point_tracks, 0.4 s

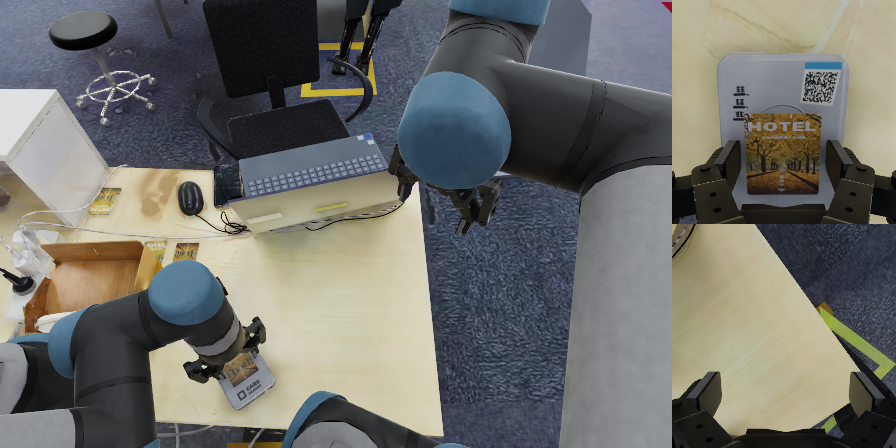R 136 -18 543, 1 59 81, 77 52 -38, 85. L -179 247 689, 1 59 81, 80 -49 35, 56. Camera 742, -1 -59 -81
0: (452.5, 148.0, 0.445)
1: (401.6, 193.3, 0.563)
2: (465.6, 230.7, 0.523)
10: (219.8, 338.4, 0.592)
11: (255.1, 349.1, 0.703)
12: (217.4, 374.9, 0.676)

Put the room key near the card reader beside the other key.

0: (452.5, 148.0, 0.445)
1: (401.5, 193.3, 0.563)
2: (465.6, 230.7, 0.523)
10: (219.0, 338.1, 0.591)
11: (252.1, 350.5, 0.699)
12: (219.3, 373.0, 0.676)
